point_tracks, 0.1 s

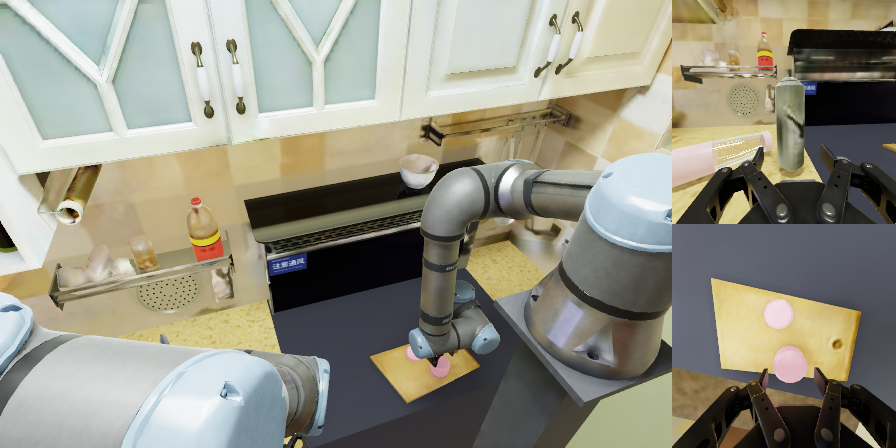R 340 431 1285, 0 80 60, 84 -32 43, 73. L -166 547 1098, -27 -59 76, 96 -17 21, 87. Camera 1203, 0 -80 -61
0: (448.5, 335.0, 1.213)
1: (431.4, 365.6, 1.265)
2: (452.5, 352.0, 1.306)
10: (282.3, 470.5, 1.006)
11: (294.4, 418.9, 1.109)
12: (255.4, 429.5, 1.087)

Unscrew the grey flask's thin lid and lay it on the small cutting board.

0: (451.5, 322.4, 1.180)
1: (433.6, 354.3, 1.233)
2: (455.4, 340.6, 1.273)
10: (282.0, 471.6, 1.005)
11: (294.3, 419.9, 1.109)
12: (255.1, 430.4, 1.086)
